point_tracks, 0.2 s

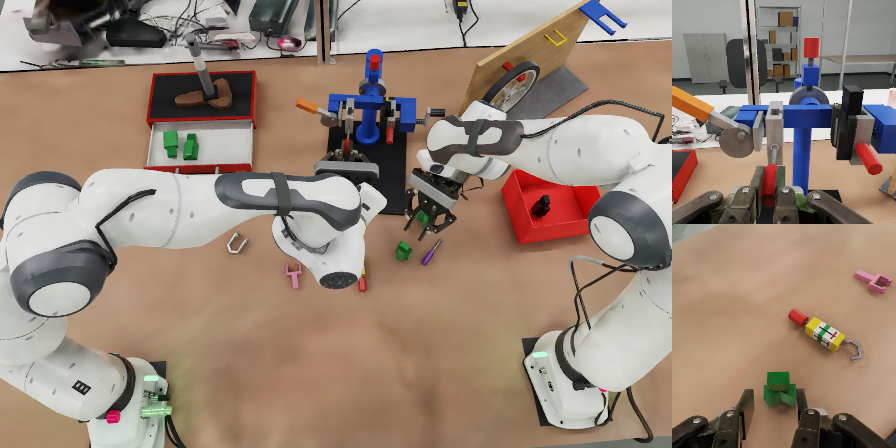R 196 18 1258, -40 77 50, -77 -58 27, 40. L 25 -170 1121, 7 -77 63, 100 6 -4, 13. Camera 1267, -1 -41 -91
0: (438.9, 192.5, 1.198)
1: (424.5, 238.1, 1.250)
2: (405.0, 224.3, 1.266)
10: (343.9, 186.6, 1.045)
11: (354.6, 147.7, 1.120)
12: (339.7, 146.9, 1.121)

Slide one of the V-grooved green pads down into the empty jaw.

0: (432.8, 200.8, 1.212)
1: (418.7, 245.5, 1.263)
2: (399.6, 231.9, 1.279)
10: (343.9, 186.7, 1.045)
11: (351.8, 147.6, 1.121)
12: (342.6, 147.0, 1.121)
